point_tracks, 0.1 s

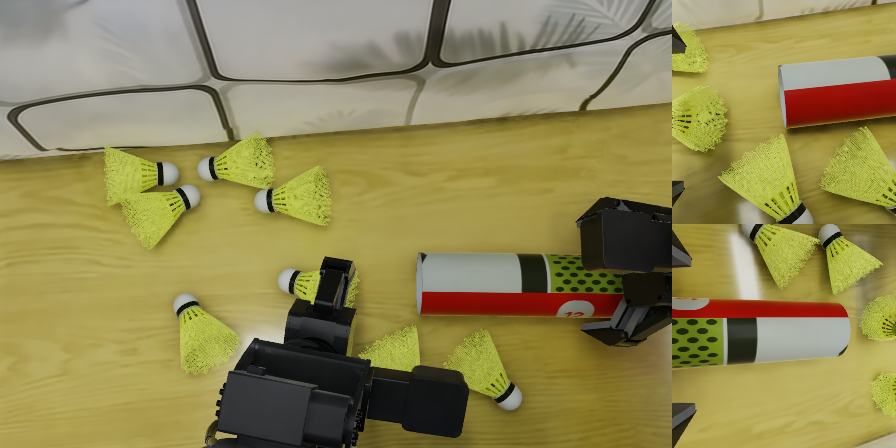R 245 52 786, -43 19 88, 2 -98 22, 94. L 0 87 776, 16 -24 96, -13 96 26, 88. Camera 844, 0 -31 -95
0: (684.8, 258.9, 0.680)
1: (588.2, 335.4, 0.774)
2: (582.6, 220.3, 0.799)
10: (313.0, 363.4, 0.661)
11: (329.0, 364.6, 0.790)
12: (343.1, 260.6, 0.762)

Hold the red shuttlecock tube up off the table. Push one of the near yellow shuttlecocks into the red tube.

0: (679.5, 259.7, 0.684)
1: (584.3, 335.9, 0.778)
2: (578.6, 221.2, 0.803)
10: (313.7, 362.0, 0.666)
11: (329.4, 363.0, 0.795)
12: (343.4, 260.5, 0.767)
